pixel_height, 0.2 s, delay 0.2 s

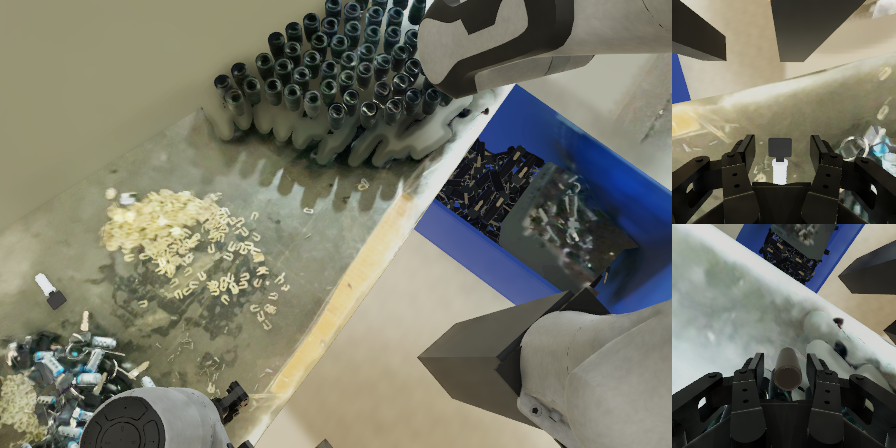R 189 846 411, 0 100 1, -8 1 -100, 39. L -158 870 -83, 4 100 -5, -76 0 -65, 50. Camera 892, 0 98 20, 100 0 0

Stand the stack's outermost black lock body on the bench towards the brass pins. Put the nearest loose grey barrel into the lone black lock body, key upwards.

R470060047500500500461 L215424023501500499450
